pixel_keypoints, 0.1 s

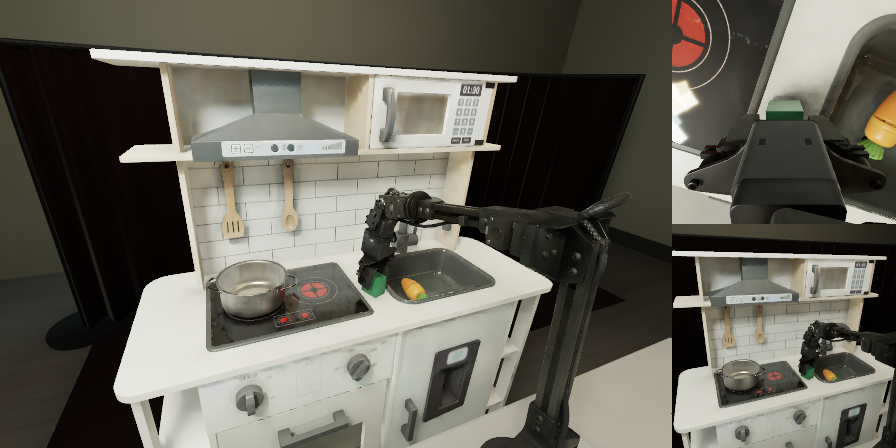R 73 103 603, -12 87 47, 75 -23 62, 37. Camera 354, 3 -93 -38

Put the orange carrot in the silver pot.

R551489488527579486549563493
